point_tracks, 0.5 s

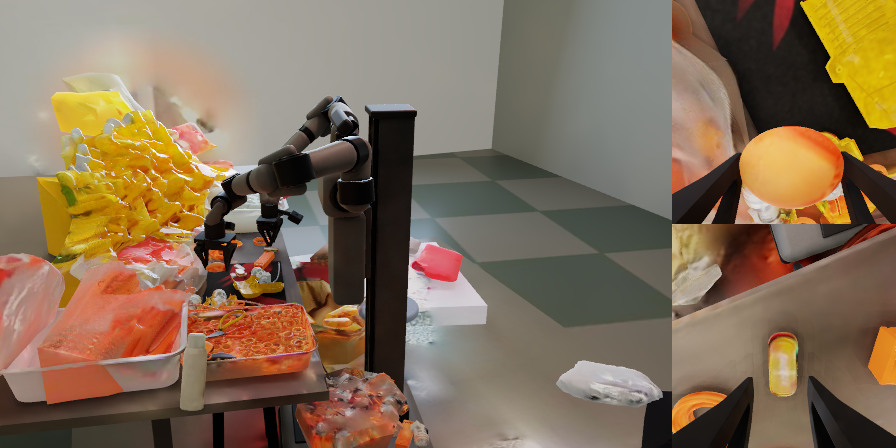R -217 58 2175, 0 94 35, -19 34 -92, 33. L -335 118 1827, -1 94 34, 98 7 -17, 59. Base. Camera 833, 0 -94 -34
0: (269.6, 207.2, 2.134)
1: (273.2, 238.4, 2.199)
2: (268.6, 244.1, 2.151)
10: (214.6, 225.9, 1.787)
11: (230.1, 267.4, 1.820)
12: (203.5, 265.0, 1.834)
base: (0.000, 0.000, 0.000)

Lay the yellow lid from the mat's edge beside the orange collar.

0: (269.1, 202.0, 2.128)
1: (272.6, 233.4, 2.194)
2: (267.8, 239.2, 2.144)
10: (210.2, 219.2, 1.848)
11: (223.2, 260.5, 1.874)
12: (201.7, 256.1, 1.903)
base: (0.000, 0.000, 0.001)
